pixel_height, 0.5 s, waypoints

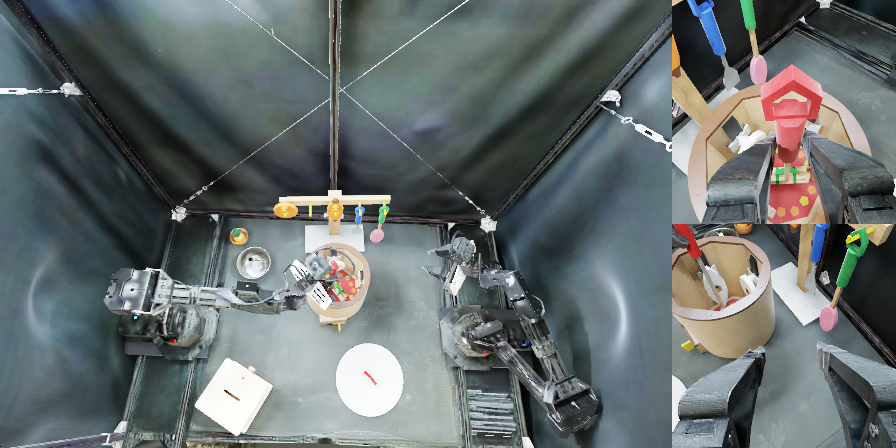R 267 940 353, -74 52 43, 50 -1 87, 39. L 4 987 334, 65 52 55, 64 0 -77, 17. Camera 1252, 1 90 44, 100 -1 0

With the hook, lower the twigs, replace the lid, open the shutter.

R426260309497499502499 L333274239500500501483
